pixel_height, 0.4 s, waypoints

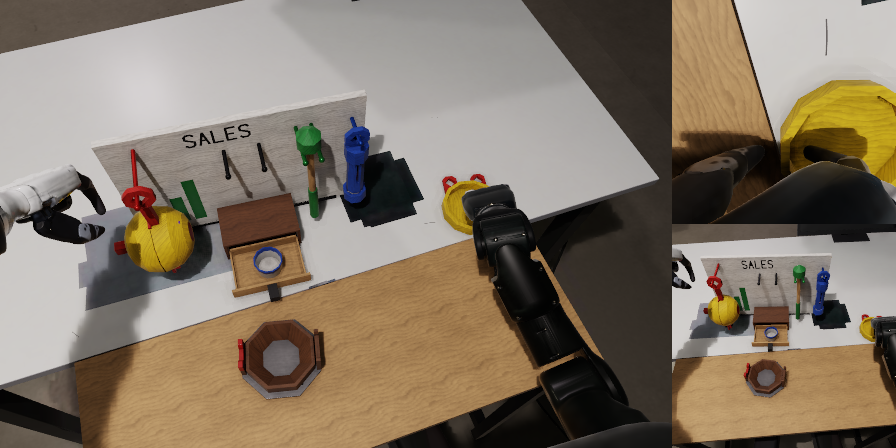R 252 847 480, -2 100 4, -9 -4 99, 29, tips -31 84 170, -32 136 177, -32 98 117, -52 101 114, -69 103 109. L -294 591 346, 33 94 9, -18 -3 98, 19, tips -7 90 172, -7 133 184, 6 98 122, 25 101 123, 44 103 122. Camera 862, 0 87 50, 100 0 0

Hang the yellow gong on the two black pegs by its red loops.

R477230011501500499471t500508498i501492498 L100228271501499500507t500500500i500500500
